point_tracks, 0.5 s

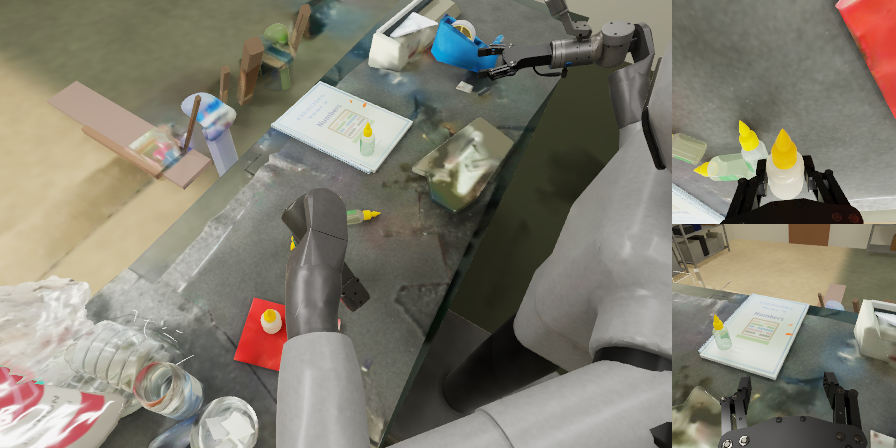R 335 -369 912, -95 1 32, 17 -83 54, 72. L -48 59 796, -6 23 97, -76 62 -19, 36. Camera 761, 0 -54 -84
0: (541.3, 55.0, 0.874)
1: (483.3, 75.3, 0.888)
2: (482.4, 50.7, 0.937)
10: (312.2, 242.9, 0.680)
11: (301.1, 262.7, 0.791)
12: (322.8, 244.9, 0.802)

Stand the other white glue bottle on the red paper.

10: (295.8, 275.7, 0.632)
11: (306.7, 276.2, 0.753)
12: (312.4, 255.5, 0.750)
